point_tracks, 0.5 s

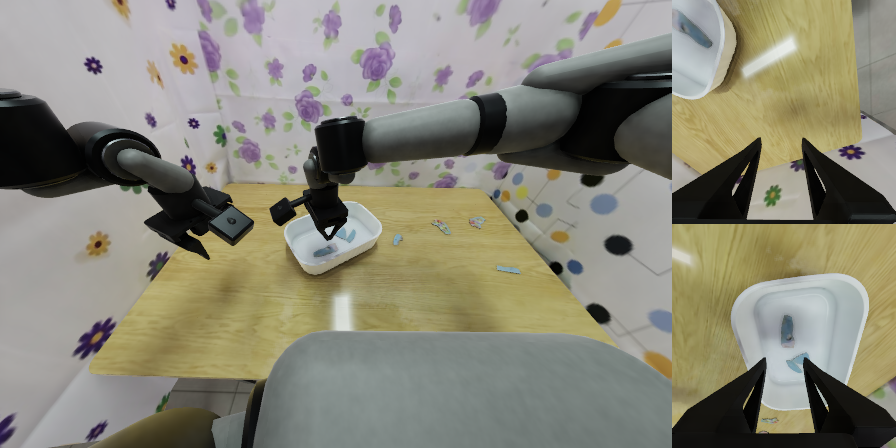R -26 14 455, -2 70 72, -42 -66 63, 45. L -226 38 354, -1 70 71, -43 64 -64, 49. Base. Camera 436, 1 -70 -71
0: (323.9, 188.4, 0.369)
1: (330.7, 239.2, 0.435)
2: (320.3, 221.0, 0.476)
10: (179.0, 191.7, 0.269)
11: (199.8, 258.0, 0.332)
12: (230.5, 231.8, 0.377)
base: (0.000, 0.000, 0.000)

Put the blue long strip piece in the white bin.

0: (397.3, 181.4, 0.342)
1: (391.0, 236.9, 0.408)
2: (378.0, 216.4, 0.451)
10: (209.8, 192.5, 0.288)
11: (225.6, 252.1, 0.359)
12: (255.8, 229.2, 0.395)
base: (0.000, 0.000, 0.001)
